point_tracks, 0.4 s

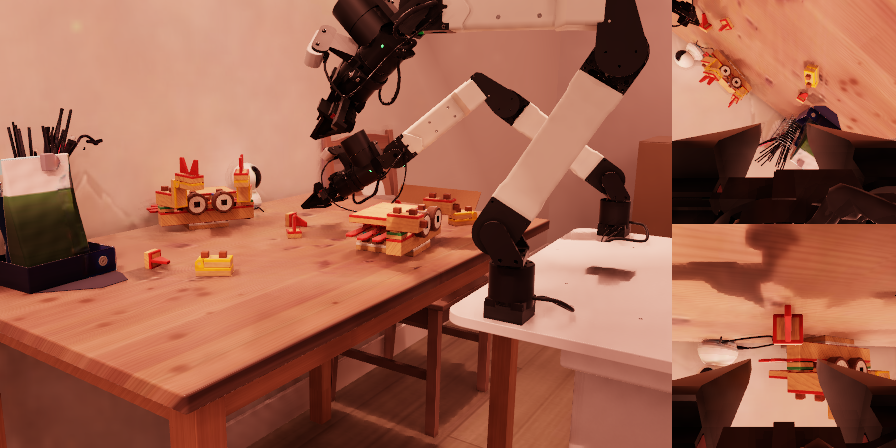R -58 -48 1542, -79 42 45, -41 19 -89, 54. L -23 -154 1010, -55 52 65, -20 68 -71, 45. Camera 334, 0 -98 -21
0: (352.1, 180.8, 1.488)
1: (318.5, 201.1, 1.575)
2: (304.7, 206.3, 1.509)
10: (366.2, 73.2, 0.931)
11: (316.7, 137.2, 0.987)
12: (325.7, 113.2, 1.033)

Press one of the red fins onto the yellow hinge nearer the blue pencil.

0: (349.8, 184.9, 1.492)
1: (315.2, 204.8, 1.577)
2: (302.3, 210.1, 1.511)
10: (366.2, 73.2, 0.931)
11: (316.7, 137.4, 0.986)
12: (325.8, 113.1, 1.033)
